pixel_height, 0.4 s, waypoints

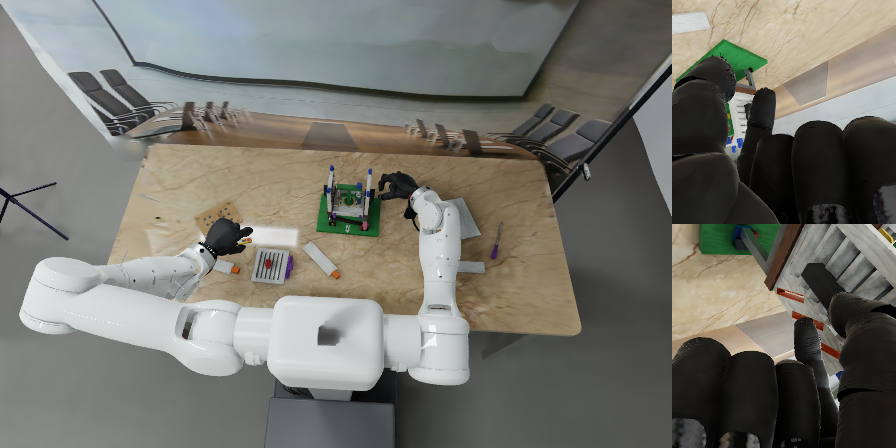R 132 1120 712, -91 41 4, -12 -17 -98, 20, tips 10 -131 186, 12 -160 186, -3 -130 114, 11 -124 105, 25 -126 96. L -281 1082 520, 41 90 15, 25 -27 93, 24, tips -14 140 200, -13 162 187, -25 138 99, -4 131 97, 12 130 94. Camera 1308, -1 88 47, 100 1 0

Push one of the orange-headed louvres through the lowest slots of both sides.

R417212204519508463503t500500500i500500500l500500500 L246258129509494539502t500500500i500500500
